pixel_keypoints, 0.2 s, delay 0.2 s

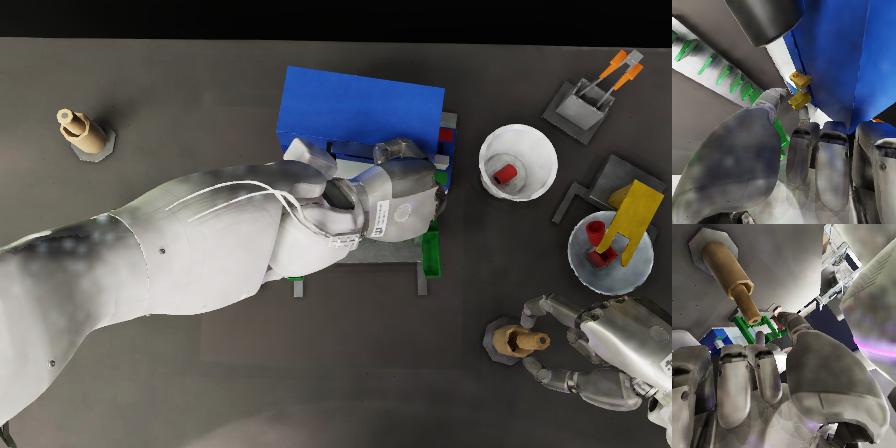R 223 134 720, -66 12 74, -1 99 -17, 32, tips -54 -66 200, -50 -105 199, -29 -70 100, -9 -76 95, 9 -85 85. L 86 -48 782, 15 -37 91, 96 -16 -23, 26, tips -46 79 194, -43 112 193, -23 78 97, -4 79 90, 17 85 83. Camera 866, -1 -16 -99

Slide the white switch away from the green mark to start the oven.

R802678500694639501697714500t500500500i500501500l500500500 L565493477591433479551444481t500501500i500499500m500500500r500500500
